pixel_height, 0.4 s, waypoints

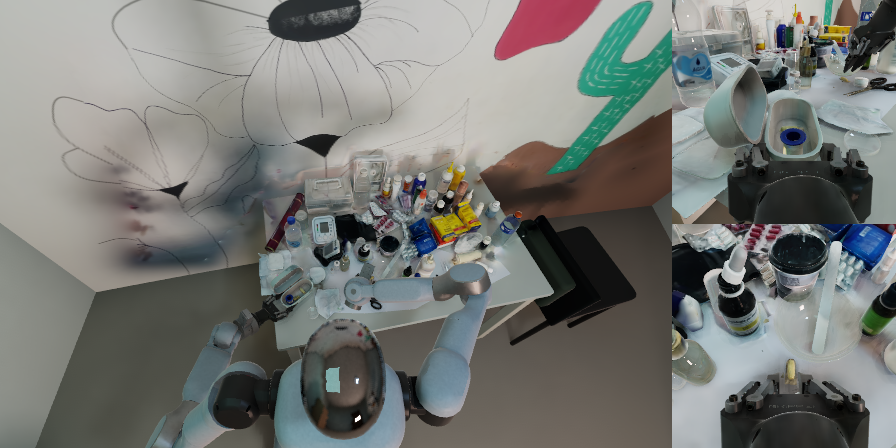R 155 1372 586, 24 84 49, 90 0 -44, 22. L -161 1386 507, 69 37 62, 67 0 -74, 61. Camera 1410, 1 85 53, 100 -1 0

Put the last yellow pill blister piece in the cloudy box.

R371280012501502499499 L291299024500500500485
